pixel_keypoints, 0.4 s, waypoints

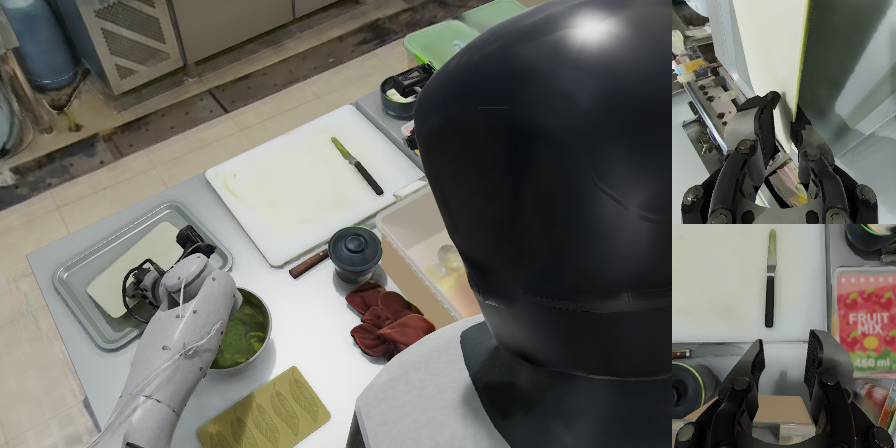R 148 -164 1090, -39 -4 92, 83 -45 34, 35. L -358 123 1065, -64 8 76, 56 72 40, 8. Camera 969, 0 -60 -80

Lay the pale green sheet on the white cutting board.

R614361500565381499590362501 L353585489322561480317549480
